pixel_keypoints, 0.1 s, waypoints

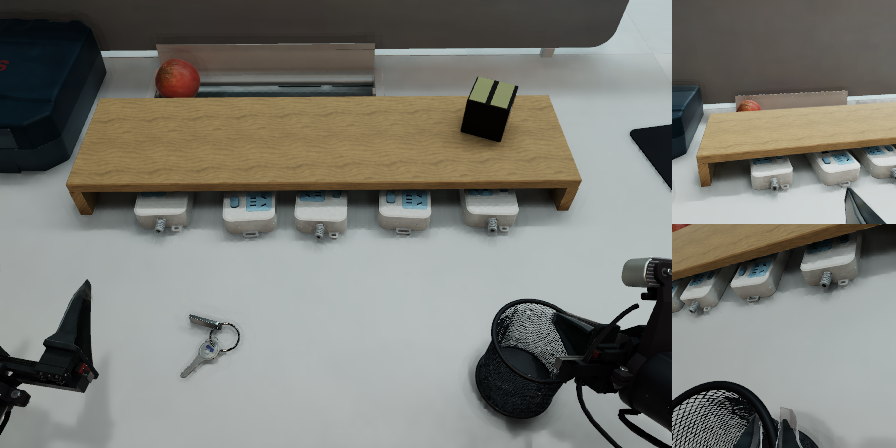R 231 100 569, -39 -33 86, 89 10 44, 12. L -271 57 515, 17 -79 59, 99 14 -9, 88. Camera 607, 0 -64 -77

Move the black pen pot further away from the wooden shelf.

R834762516721656517735656508 L135790500
